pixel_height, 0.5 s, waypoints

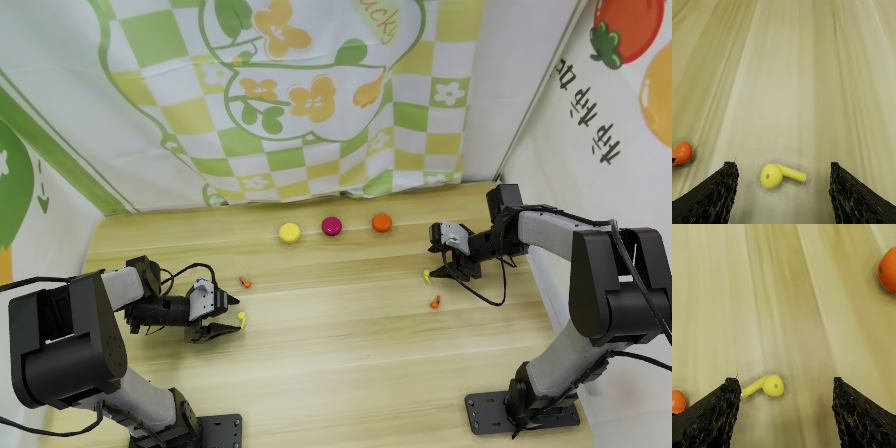R 207 809 403, -70 71 6, 8 -1 100, 57. L -216 817 287, 81 58 13, 16 0 -99, 57. Camera 855, -1 85 53, 100 1 0

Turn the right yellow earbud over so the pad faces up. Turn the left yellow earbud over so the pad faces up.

R431272027496471507501 L236316032500500500499
